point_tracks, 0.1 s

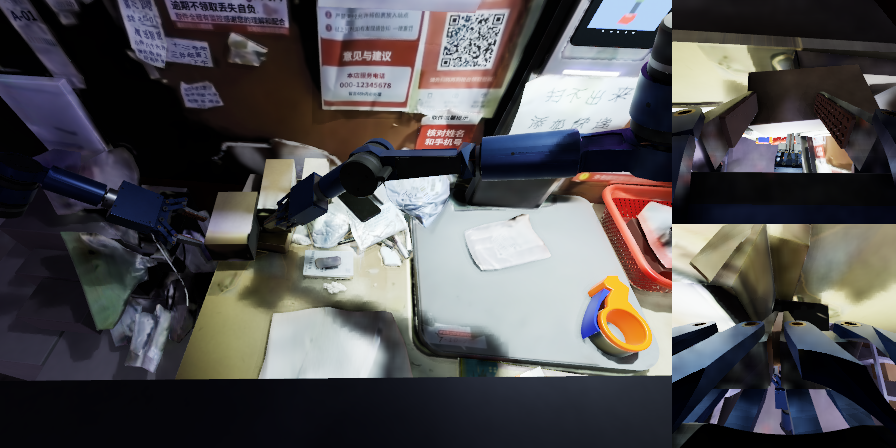R -155 -2 760, -69 35 63, 0 88 -48, 0. L -321 16 756, 71 36 61, -1 -86 52, 59. Base. Head 0 53. Camera 722, 0 -60 -80
0: (302.3, 203.4, 0.684)
1: (271.1, 219.4, 0.765)
2: (270.3, 226.8, 0.755)
10: (145.9, 211.5, 0.684)
11: (203.6, 216.7, 0.777)
12: (196.8, 245.6, 0.736)
base: (0.000, 0.000, 0.000)
head: (-0.001, 0.924)

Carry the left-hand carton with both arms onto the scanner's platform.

0: (300.9, 203.5, 0.687)
1: (269.9, 219.3, 0.768)
2: (269.1, 226.7, 0.759)
10: (147.4, 212.2, 0.687)
11: (204.7, 217.1, 0.780)
12: (197.9, 246.3, 0.739)
base: (0.000, 0.000, -0.001)
head: (0.000, 0.923)
